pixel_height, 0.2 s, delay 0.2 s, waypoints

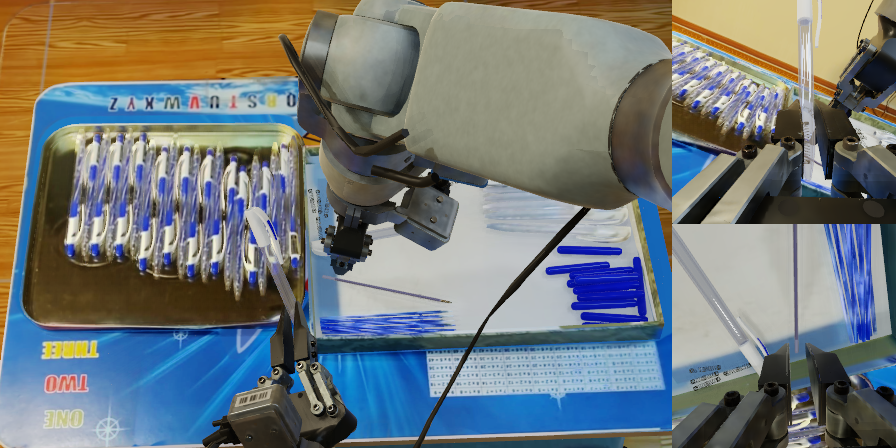R 6 881 485, -11 99 3, -22 1 -98, 12. L -36 818 403, -5 7 100, 91 -40 8, 9. Camera 916, 0 86 51, 100 0 0

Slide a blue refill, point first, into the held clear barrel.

R340271021500501501499 L292313098500500500491
